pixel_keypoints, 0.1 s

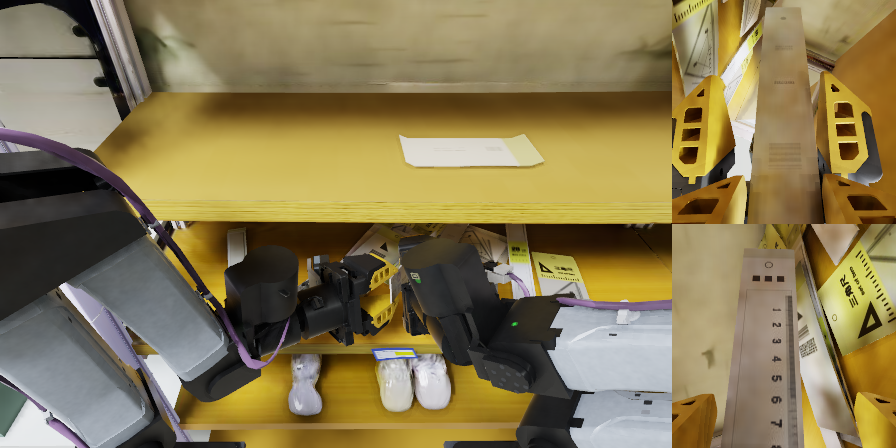R 113 69 580, -11 -27 96, 12 95 28, 66. L 70 81 526, 87 -23 43, -10 -95 -30, 34. Camera 526, -1 -76 -65

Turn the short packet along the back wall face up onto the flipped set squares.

R606625496576521492578605498 L472633500551566502553614498
